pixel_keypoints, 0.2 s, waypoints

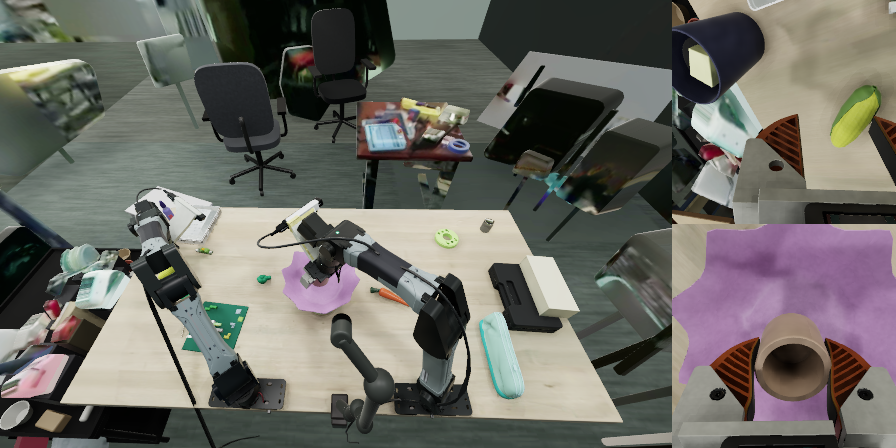R -46 149 803, -23 45 86, 69 -55 47, 59. L -613 120 972, -38 51 77, 79 61 -1, 65. Camera 877, -1 -66 -75

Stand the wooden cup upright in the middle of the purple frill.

R492555522477588521494566514 L327533503339565501324545508
